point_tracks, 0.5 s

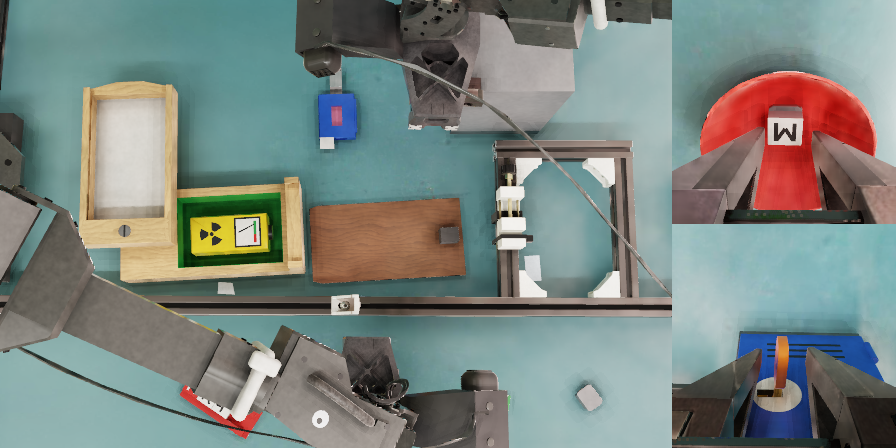R 93 -152 740, 1 17 99, 3 -98 17, 24. L 28 194 751, 1 17 99, -1 99 -17, 26. Camera 804, -1 -18 -98
0: (443.0, 22.4, 0.622)
1: (427.5, 95.6, 0.737)
2: (427.8, 54.2, 0.744)
10: (366.7, 423.3, 0.633)
11: (362.7, 434.2, 0.747)
12: (362.9, 388.4, 0.755)

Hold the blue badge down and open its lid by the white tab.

0: (460.5, 1.6, 0.570)
1: (443.8, 83.4, 0.685)
2: (438.6, 38.8, 0.692)
10: (367.1, 424.8, 0.629)
11: (363.2, 435.3, 0.744)
12: (363.5, 389.9, 0.751)
